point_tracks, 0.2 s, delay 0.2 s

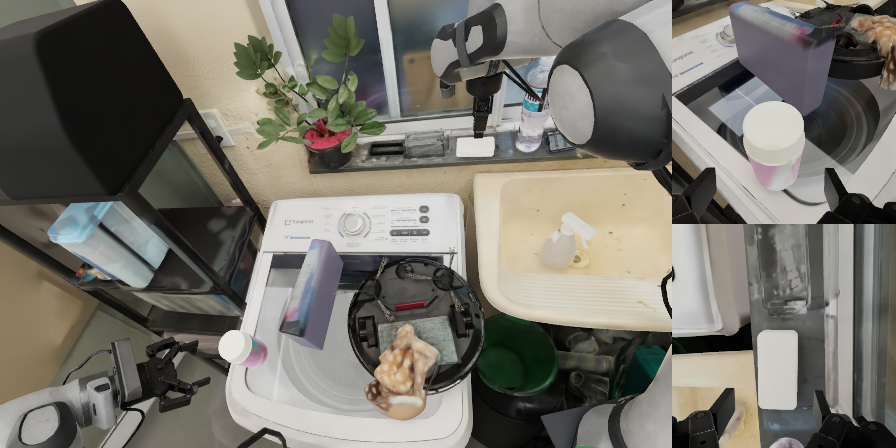R 359 -250 890, 24 52 82, 21 -85 48, 69. L -295 306 788, 80 -11 59, 51 66 -56, 88. Camera 998, -23 -61 -76
0: (483.4, 85.1, 0.791)
1: (478.0, 138.2, 0.868)
2: (478.5, 112.8, 0.911)
10: (143.9, 381.3, 0.717)
11: (211.5, 383.1, 0.758)
12: (197.1, 340.5, 0.818)

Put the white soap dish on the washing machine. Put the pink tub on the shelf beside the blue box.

0: (480.2, 107.0, 0.839)
1: (475.3, 155.1, 0.918)
2: (475.5, 129.9, 0.960)
10: (173.6, 371.1, 0.751)
11: (236.8, 373.0, 0.793)
12: (220.8, 333.0, 0.852)
